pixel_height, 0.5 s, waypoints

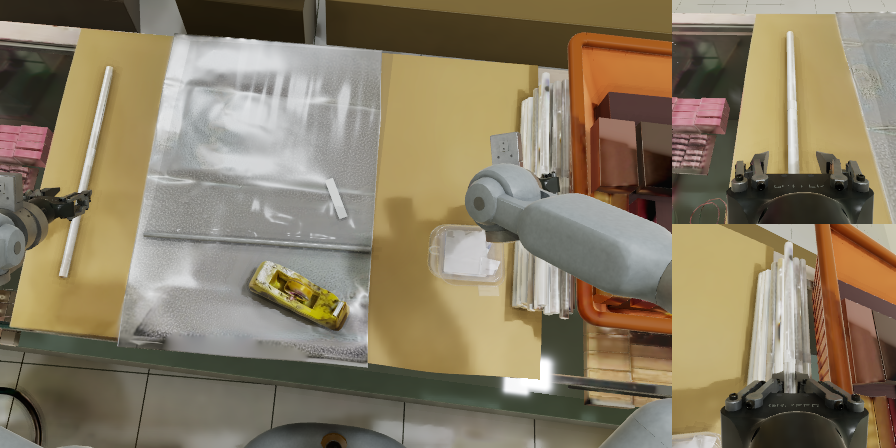R 362 1056 450, 48 77 42, 87 -48 -9, 13. L -483 1114 457, 5 79 61, 100 0 -8, 59. Camera 1155, 0 94 33, 100 0 0

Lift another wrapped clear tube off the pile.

R542183098500500500487 L073189048500500500501
